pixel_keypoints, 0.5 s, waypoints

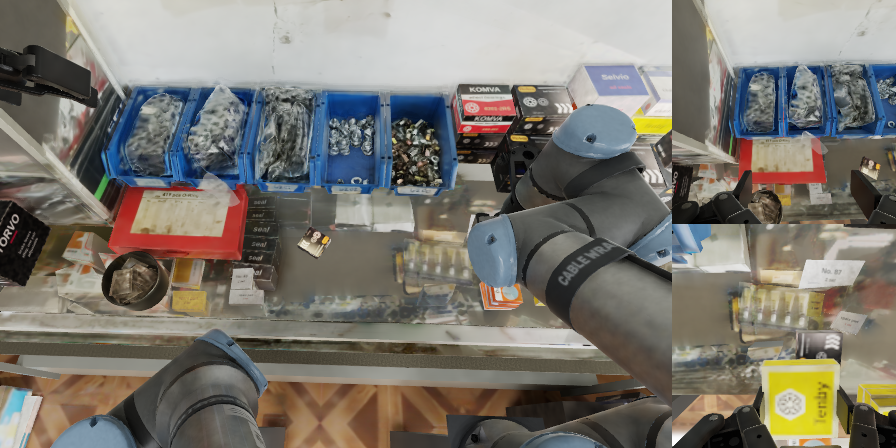R 310 38 708, 1 48 88, 100 1 -2, 62. L -318 -144 425, 5 -1 100, 100 5 -5, 88. Camera 734, -1 -48 -88

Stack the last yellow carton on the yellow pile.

R782529432727572442750573443
